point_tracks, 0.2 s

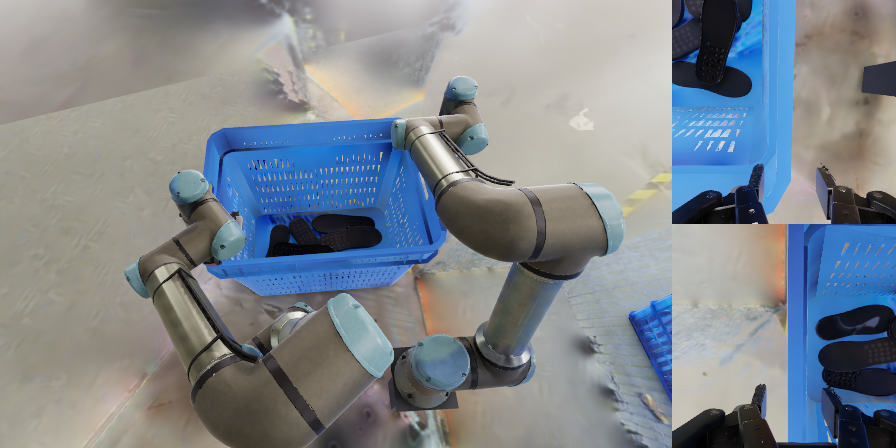R 316 -172 1176, 1 53 85, -100 8 -4, 48. L -325 83 1018, -8 52 85, 9 85 -51, 45. Camera 1458, -1 -52 -85
0: (444.5, 143.1, 1.074)
1: (446.0, 169.2, 1.178)
2: (424.8, 170.8, 1.175)
10: (208.4, 232.2, 0.916)
11: (216.8, 264.9, 1.002)
12: (218.7, 243.7, 1.035)

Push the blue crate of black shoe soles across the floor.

0: (443.9, 145.4, 1.083)
1: (445.4, 171.2, 1.186)
2: (424.6, 172.7, 1.184)
10: (209.8, 234.5, 0.925)
11: (218.0, 266.5, 1.011)
12: (219.7, 245.5, 1.044)
